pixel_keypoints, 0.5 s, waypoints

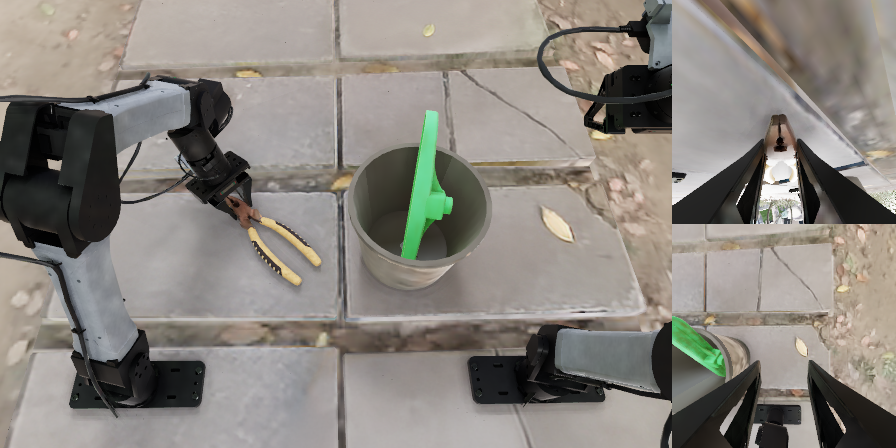R 347 -134 535, -4 0 100, 100 -1 4, 50. L -182 -31 799, 28 63 73, 70 -65 30, 34. Camera 712, 1 -46 -89

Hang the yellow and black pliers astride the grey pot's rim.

R855294501745341500803341501 L368388449404455454395466467
